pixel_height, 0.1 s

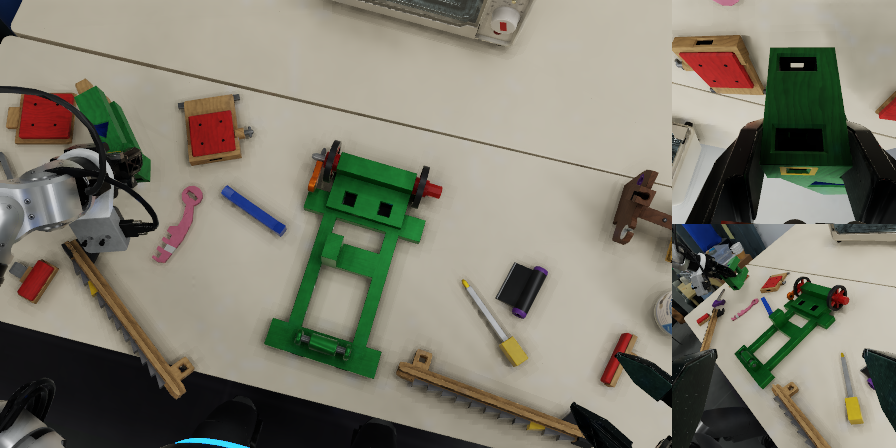R 241 590 8, -67 25 70, 71 46 53, 81. L -256 714 273, 8 83 55, -99 12 -4, 37. Camera 808, 0 97 26, 100 0 0

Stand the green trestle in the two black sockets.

R606387218500500500501 L139140111505495485463
